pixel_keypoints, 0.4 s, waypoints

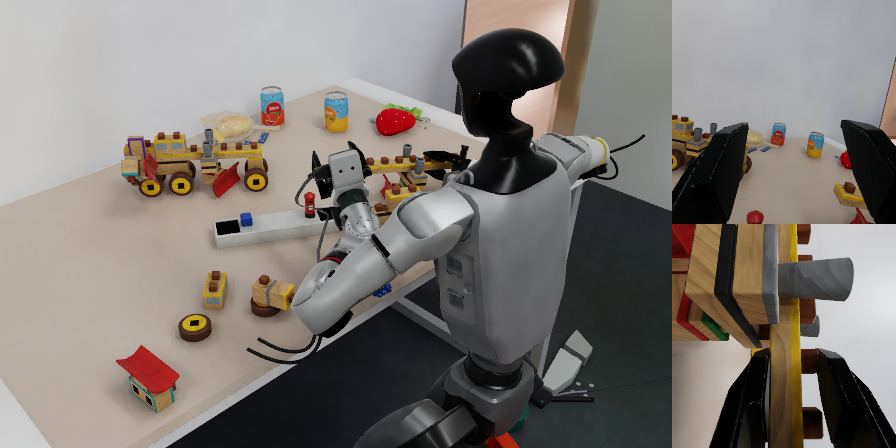R 188 -131 1440, -89 -31 33, 10 -85 -52, 27. L -5 -125 1192, -29 -80 52, 96 -28 10, 58. Camera 754, -1 -84 -54

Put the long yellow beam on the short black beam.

R645434502588419499591398504 L518473500521381500474401500
